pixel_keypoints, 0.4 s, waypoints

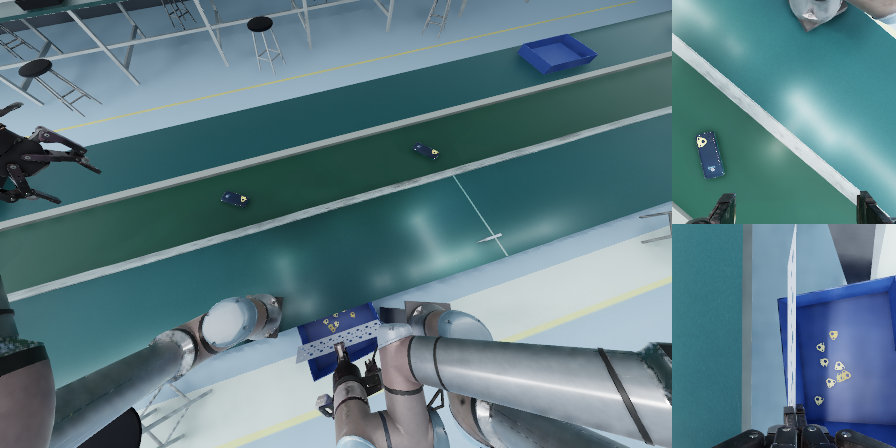R 18 396 601, -8 1 100, 28 96 1, 2. L -582 -86 426, 3 38 92, -55 78 -30, 88. Camera 778, -3 -39 -92

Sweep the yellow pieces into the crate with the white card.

R512739492506687493507693493 L154384498222470500267419498
